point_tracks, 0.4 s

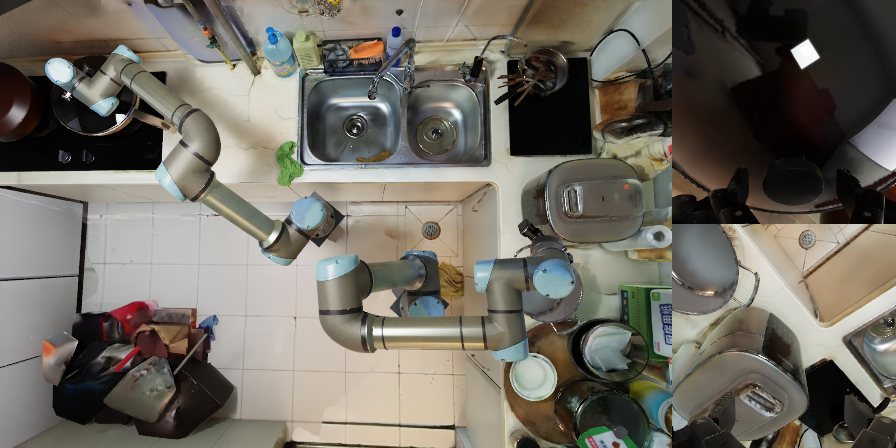R 567 29 1070, 39 -28 88, -76 -64 13, 88. L -926 -503 1432, -38 -17 91, -54 84 -7, 73. Camera 1530, -9 -9 -99
0: (547.0, 249.6, 0.965)
1: (559.8, 247.3, 1.063)
2: (527.3, 222.0, 1.077)
10: (75.6, 81.3, 1.323)
11: (75.8, 97.0, 1.429)
12: (90.5, 76.3, 1.435)

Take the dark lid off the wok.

10: (76.3, 81.7, 1.331)
11: (76.4, 97.2, 1.437)
12: (90.9, 76.8, 1.443)
